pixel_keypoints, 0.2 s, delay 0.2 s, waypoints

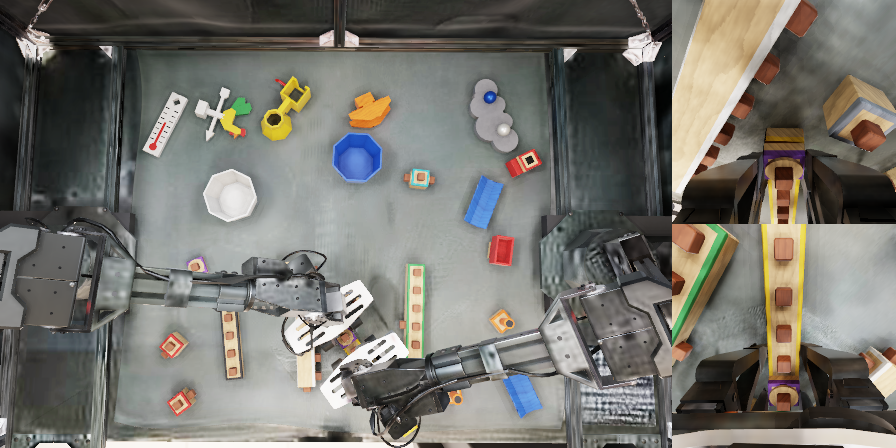R 40 238 829, -1 11 99, -82 57 -7, 31. L 11 196 819, 18 39 90, 81 -58 8, 30. Camera 864, 1 -10 -100

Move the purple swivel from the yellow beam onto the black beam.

R533707531539677525522695529 L499653460524665461507685463
